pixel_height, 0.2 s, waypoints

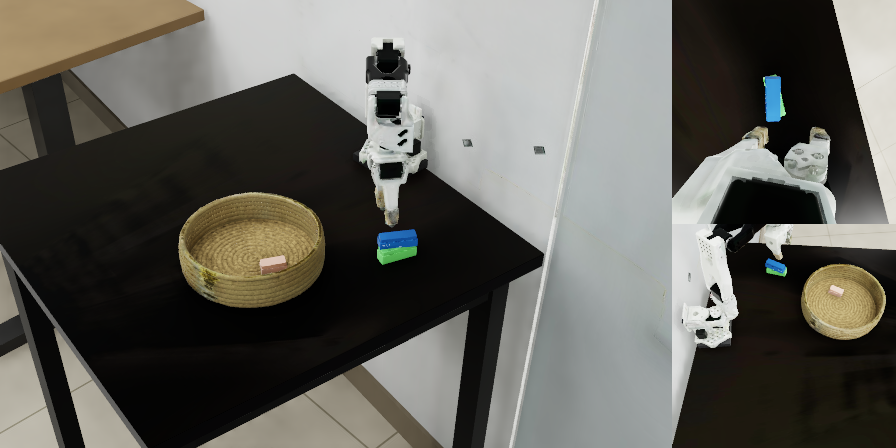R 70 763 1016, 0 99 -13, 19 -12 -97, 40. Camera 854, 0 61 79, 100 0 0

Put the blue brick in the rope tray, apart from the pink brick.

R392213084502501500501
